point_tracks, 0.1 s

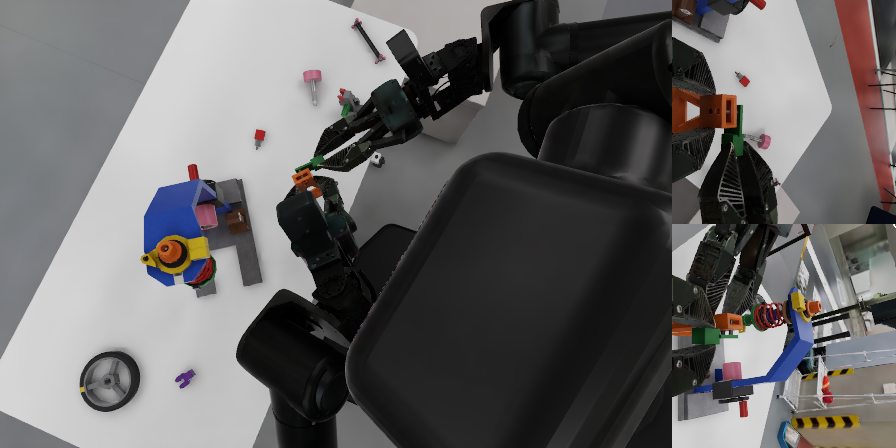R -22 -105 678, -83 48 27, -36 -85 38, 15. L -47 -63 689, -23 -64 73, 91 -42 -8, 30. Camera 958, 0 -18 -98
0: (386.1, 119.4, 0.646)
1: (326.3, 168.3, 0.672)
2: (318.7, 151.1, 0.685)
10: (322.8, 233.9, 0.601)
11: (321.1, 179.7, 0.687)
12: (294.0, 192.4, 0.691)

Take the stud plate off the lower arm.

0: (385.1, 117.0, 0.647)
1: (323.8, 162.0, 0.676)
2: (319.6, 152.4, 0.684)
10: (322.7, 233.9, 0.601)
11: (313.0, 183.5, 0.688)
12: (302.1, 188.6, 0.690)
